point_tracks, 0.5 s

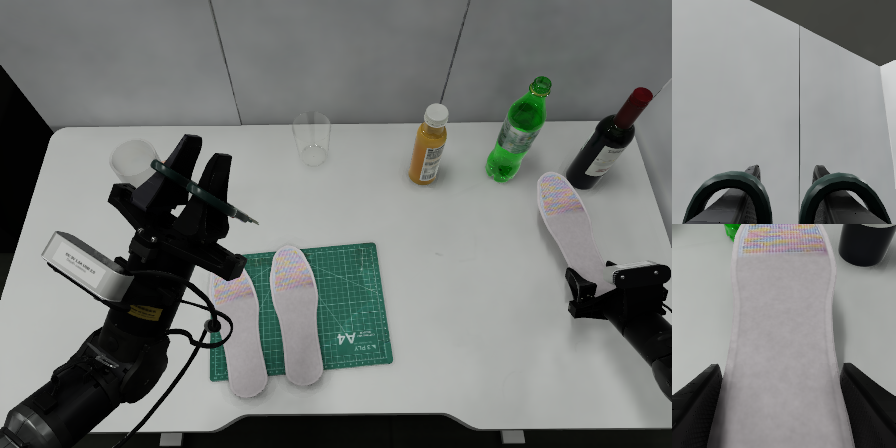R 414 79 829, -15 -51 85, 98 -17 7, 59. L -115 -56 440, 42 -87 -25, 83 48 -28, 26. Camera 855, -1 -46 -89
0: (640.3, 323.0, 0.728)
1: (568.6, 277.2, 0.826)
2: (615.0, 268.7, 0.832)
10: (155.0, 277.5, 0.469)
11: (222.8, 171.0, 0.433)
12: (181.7, 147.0, 0.446)

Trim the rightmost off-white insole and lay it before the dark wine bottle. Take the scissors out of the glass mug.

0: (666.5, 346.1, 0.732)
1: (612.8, 293.4, 0.835)
2: (636.7, 293.0, 0.835)
10: (155.2, 277.5, 0.469)
11: (213.3, 165.5, 0.436)
12: (190.7, 152.3, 0.443)
